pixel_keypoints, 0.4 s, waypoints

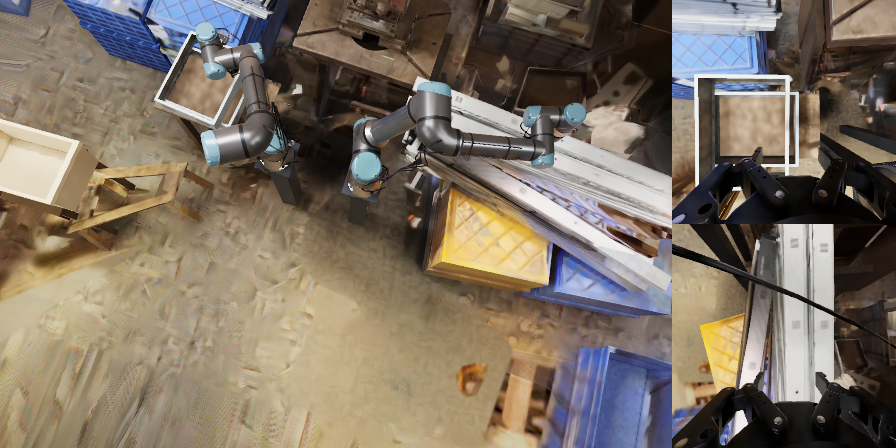R 820 -322 2077, 1 18 98, 41 -90 16, 82. L -469 -637 2172, 0 18 98, 92 39 -7, 87. Camera 3012, 0 -18 -98

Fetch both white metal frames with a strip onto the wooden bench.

done
